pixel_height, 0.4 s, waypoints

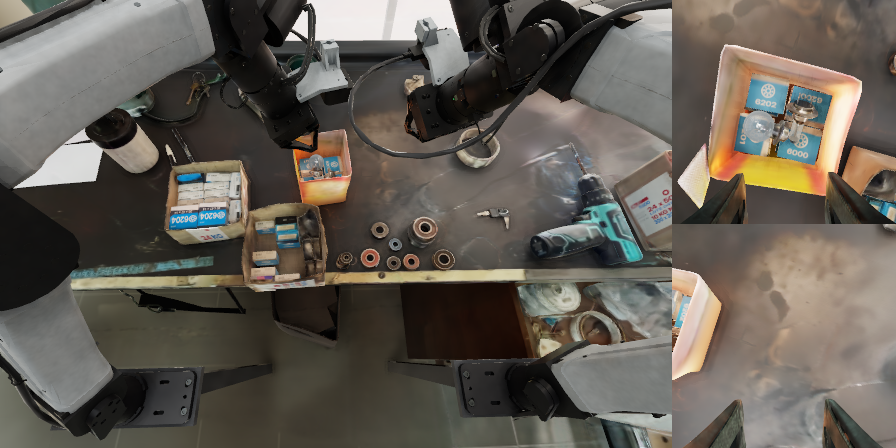R 142 356 338, -20 87 46, 92 0 40, 41. L -42 386 333, 35 93 13, 37 0 -93, 42. Camera 548, 2 91 41, 100 -2 0

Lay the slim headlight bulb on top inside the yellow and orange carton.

done
